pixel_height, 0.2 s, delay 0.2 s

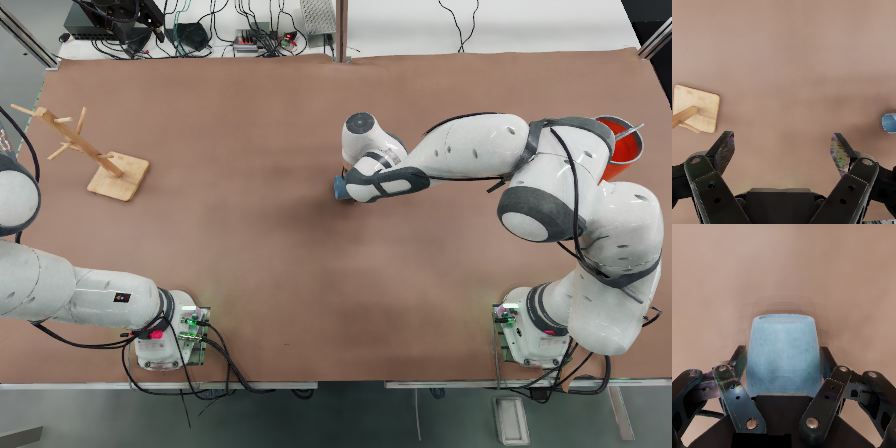R 53 1012 509, 0 100 0, 11 0 -99, 74. L -447 571 667, 5 100 4, 100 -5 -1, 84. Camera 1037, -1 94 35, 100 1 0

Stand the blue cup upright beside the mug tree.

R355187032500499500509 L149044460500496500500
